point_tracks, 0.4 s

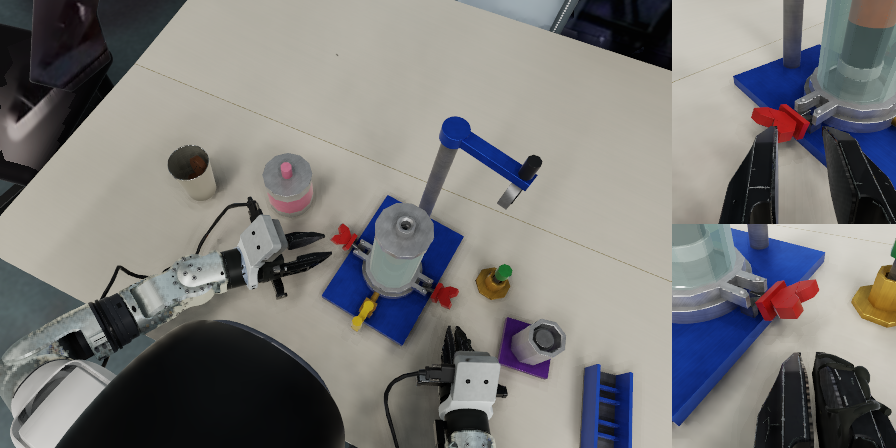R 158 148 661, 3 -75 66, 100 3 -1, 7. L -22 31 688, 92 -23 31, 34 85 -40, 23. Camera 697, 0 -40 -92
0: (467.1, 425.9, 0.582)
1: (444.0, 334.0, 0.662)
2: (464.1, 334.7, 0.661)
10: (234.8, 268.4, 0.650)
11: (325.0, 260.0, 0.679)
12: (314.8, 233.4, 0.696)

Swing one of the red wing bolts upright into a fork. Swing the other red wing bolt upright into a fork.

0: (467.1, 425.8, 0.582)
1: (444.0, 334.0, 0.662)
2: (464.1, 334.7, 0.661)
10: (231.6, 273.0, 0.655)
11: (316.5, 255.4, 0.698)
12: (309.5, 240.3, 0.707)
